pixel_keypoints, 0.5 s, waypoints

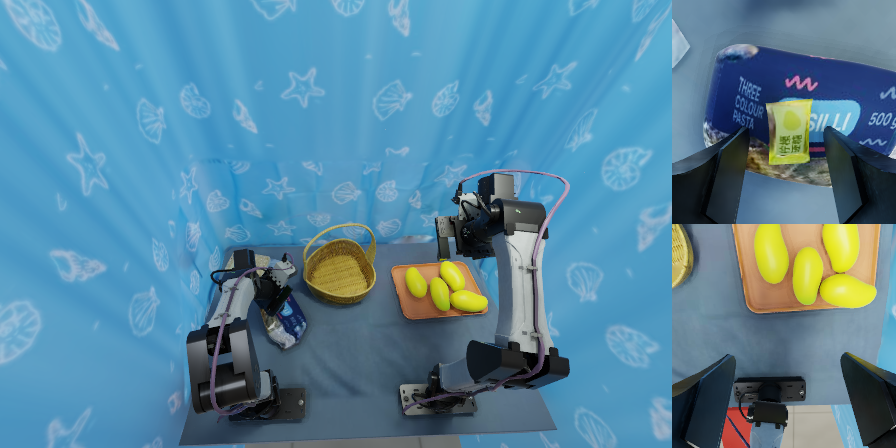R 312 80 697, -2 24 97, 100 -3 3, 87. L -192 247 872, 39 28 88, 69 54 -48, 59. Camera 893, 1 -66 -75

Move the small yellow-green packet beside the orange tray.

L416612499447626501434604496
